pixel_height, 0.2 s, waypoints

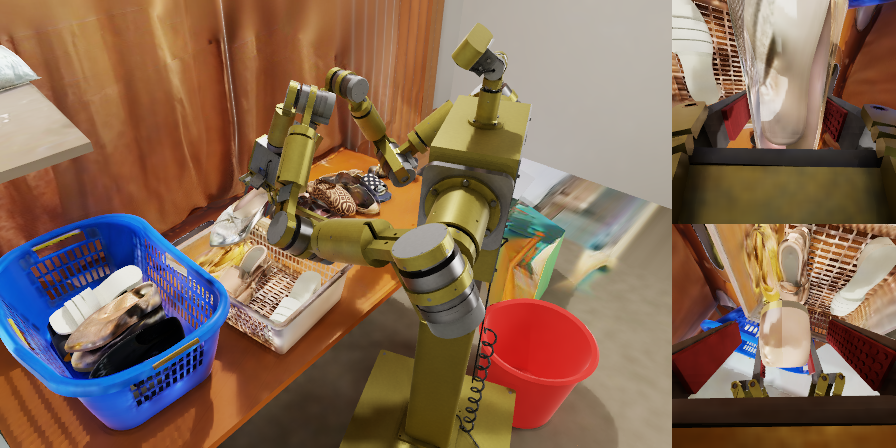R -178 673 1136, -52 76 -40, 82 32 -47, 83. L -207 685 1090, -32 93 19, -80 -37 48, 62. Camera 966, 0 56 83, 100 0 0

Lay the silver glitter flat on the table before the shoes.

R267198282500500500499 L257204283500500501459
